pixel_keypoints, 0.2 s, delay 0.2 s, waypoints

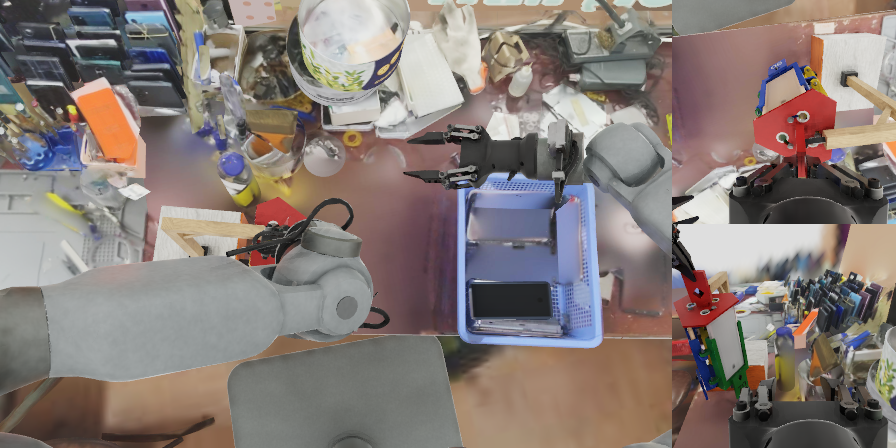R 120 -105 1025, -92 -3 40, 14 -96 25, 53. L -64 11 901, -17 -15 97, -97 -13 -19, 10. Camera 1228, 0 -25 -97

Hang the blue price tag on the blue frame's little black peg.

R652400500573436499578367500 L446533497440509501454512497
